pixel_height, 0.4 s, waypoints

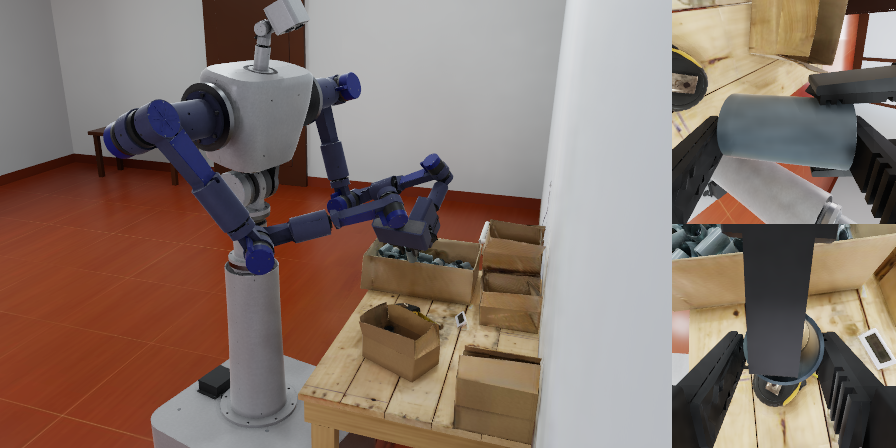R 213 671 1610, 29 77 56, 88 1 -47, 30. L 224 683 1633, -43 60 -67, -31 -80 -52, 50. Base. Head 17 63. Camera 893, 0 34 94, 100 0 0

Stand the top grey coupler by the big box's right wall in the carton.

R409251221500500500494 L412251210500500500491 E500500
